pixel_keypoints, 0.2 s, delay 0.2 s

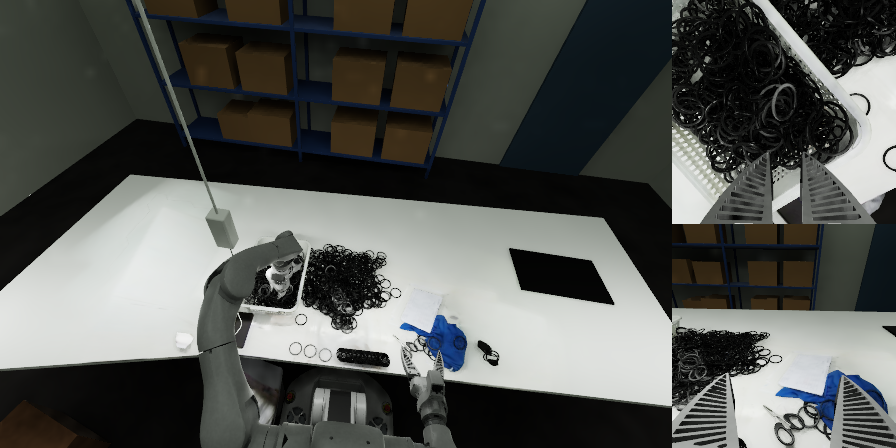R 302 458 1029, 10 -42 90, 99 10 -6, 119. L -260 299 1250, -24 60 76, 65 68 -33, 34. Camera 1280, 3 -69 -73

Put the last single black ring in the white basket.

L452591487455619484444600490
